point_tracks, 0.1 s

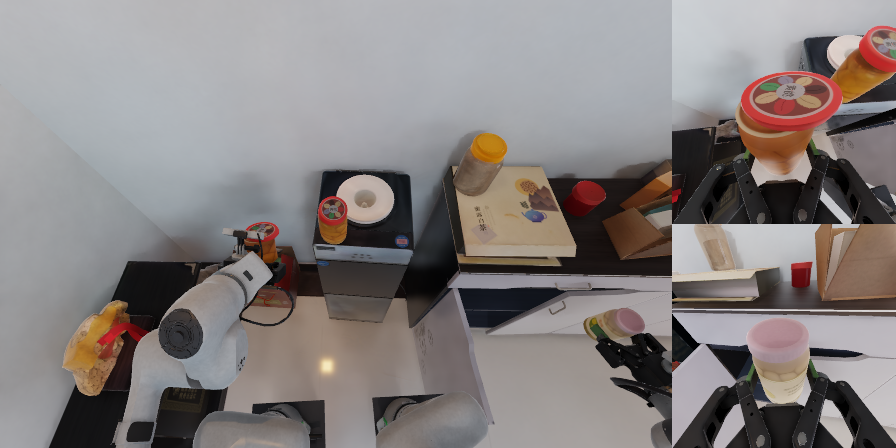R 743 276 809, -15 -66 74, 99 -14 7, 72. L -185 93 755, 10 -19 98, 99 8 -9, 75. Camera 1305, -4 -51 -86
0: (649.4, 370.0, 0.720)
1: (593.1, 327.9, 0.805)
2: (623.9, 322.3, 0.812)
10: (244.1, 278.1, 0.638)
11: (281.5, 262.3, 0.750)
12: (245.3, 258.9, 0.759)

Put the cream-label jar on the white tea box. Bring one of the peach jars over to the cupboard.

0: (673.8, 371.5, 0.675)
1: (621.5, 323.4, 0.756)
2: (640.4, 320.4, 0.759)
10: (245.2, 277.9, 0.641)
11: (274.4, 261.6, 0.755)
12: (253.7, 259.7, 0.760)
